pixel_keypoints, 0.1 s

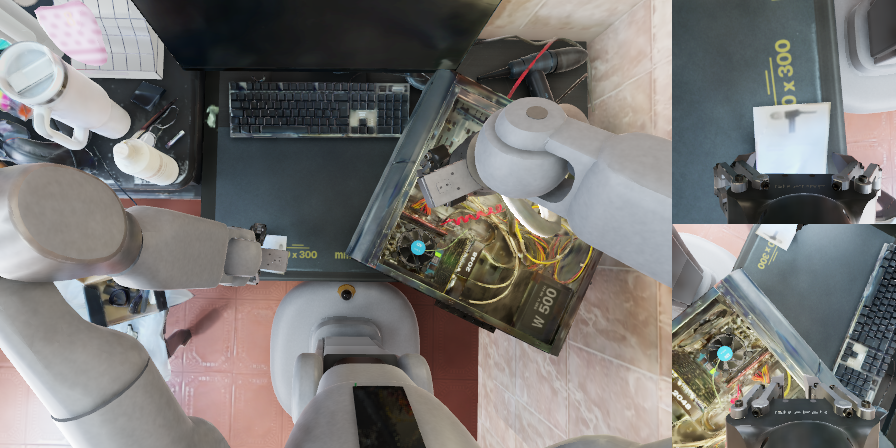R 151 -73 697, -15 0 99, -39 -92 -7, 23. L -182 71 956, -2 6 100, -13 99 -6, 91. Camera 971, 2 -5 -100

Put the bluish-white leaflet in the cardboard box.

R615426500591457500579420500 L416544505422579504429507504
